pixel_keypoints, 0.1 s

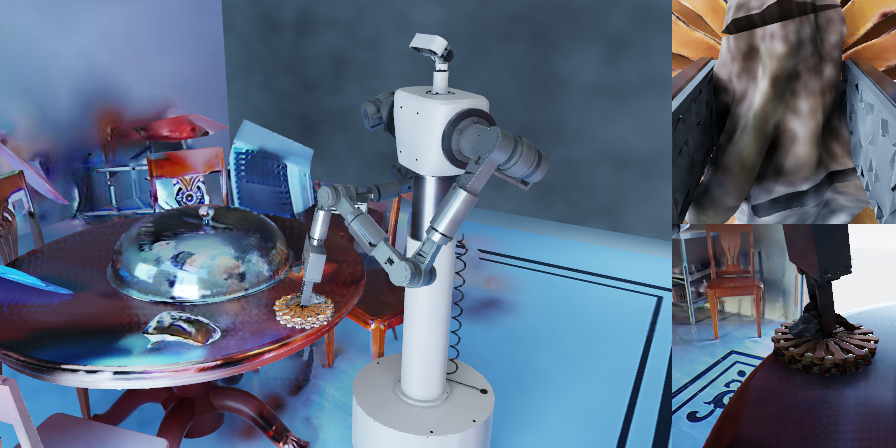R 15 -26 2095, -13 34 -93, -99 -5 12, 93. L -92 215 1813, -21 93 31, -11 -34 94, 37. Camera 882, 0 -94 -34

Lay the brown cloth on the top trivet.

R508473500522491500486488501 L478555501468601509471621492
